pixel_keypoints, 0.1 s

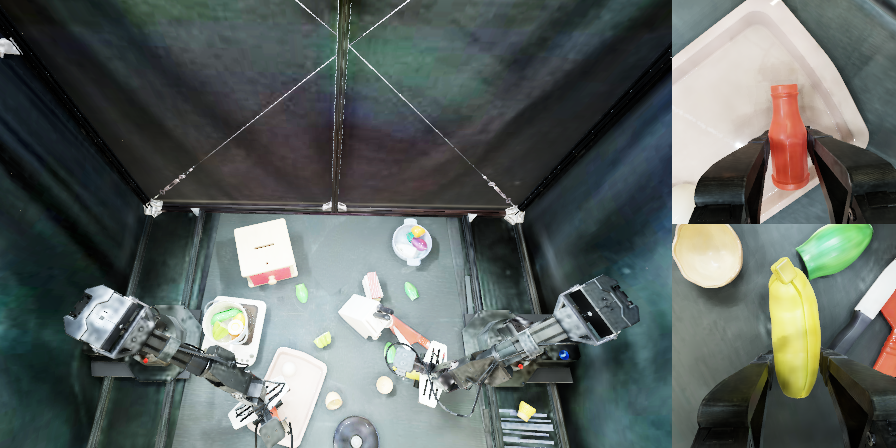R 221 404 1038, -26 34 91, 33 -85 41, 31. L -169 485 998, 16 66 73, -81 51 -28, 24. Camera 1135, 2 -44 -90

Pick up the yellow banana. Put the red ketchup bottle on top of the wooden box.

R606724473582729481584718469 L418751476430780481437772474
